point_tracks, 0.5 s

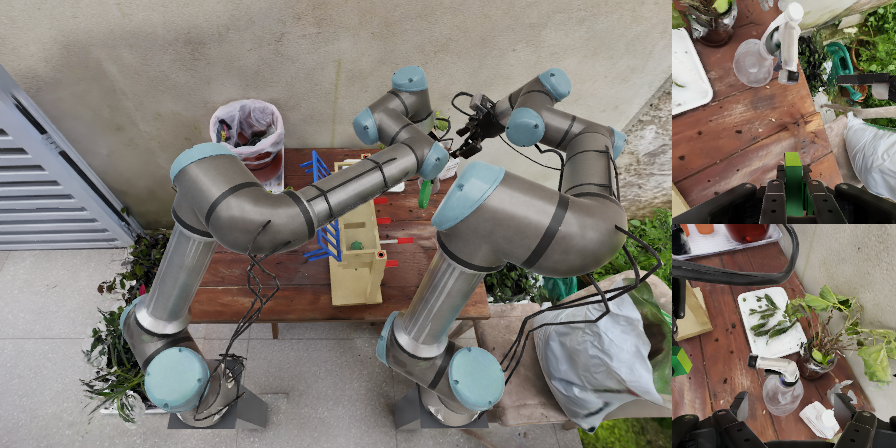R 348 -229 1098, -44 26 86, 35 -83 43, 80. L 260 -128 1056, 33 63 71, 86 11 -50, 15. Camera 1036, 0 -52 -85
0: (488.6, 125.0, 0.996)
1: (452.2, 158.1, 1.077)
2: (459.6, 132.5, 1.120)
10: (422.2, 144.6, 0.972)
11: (435.6, 178.4, 1.047)
12: (423.1, 177.8, 1.065)

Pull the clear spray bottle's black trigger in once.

0: (470.5, 135.6, 1.048)
1: (437.0, 166.4, 1.129)
2: (444.6, 141.7, 1.173)
10: (422.3, 144.3, 0.971)
11: (435.4, 178.1, 1.047)
12: (423.3, 177.5, 1.064)
